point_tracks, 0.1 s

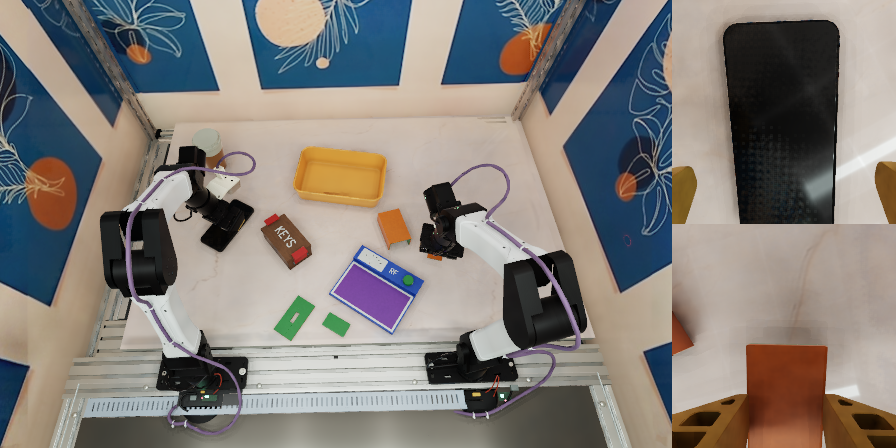R 256 61 1010, 8 27 96, 97 22 -14, 36. L -306 -21 1062, 14 30 94, 87 42 -27, 93. Camera 961, -2 -51 -86
0: (445.6, 236.9, 0.894)
1: (425.7, 245.7, 1.013)
2: (447.8, 250.7, 1.006)
10: (200.6, 199.8, 0.949)
11: (238.5, 224.8, 1.047)
12: (205.0, 207.5, 1.077)

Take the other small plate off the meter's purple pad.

0: (447.1, 239.9, 0.908)
1: (429.4, 249.3, 1.026)
2: (447.2, 253.2, 1.020)
